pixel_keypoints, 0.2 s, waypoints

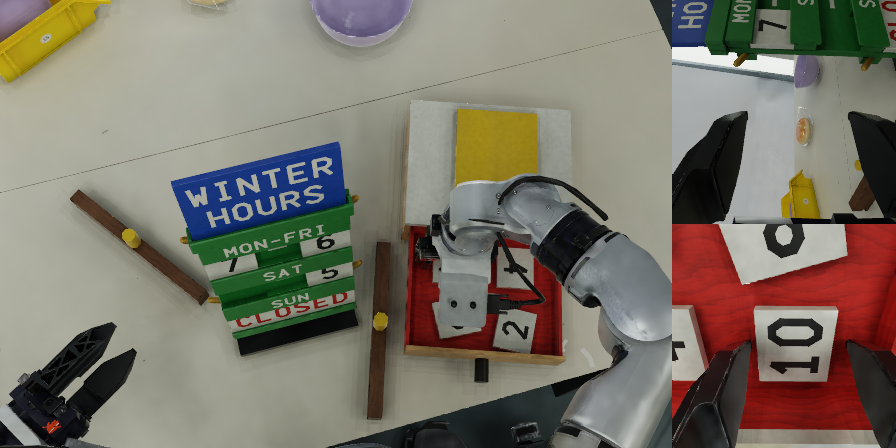R 132 45 930, 0 33 95, -100 -6 2, 54. L -203 113 746, 66 -66 35, 5 51 86, 58. Camera 939, 0 -31 -95

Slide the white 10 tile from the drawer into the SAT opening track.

R631510503624560503606558502 L177830500292705500268657500
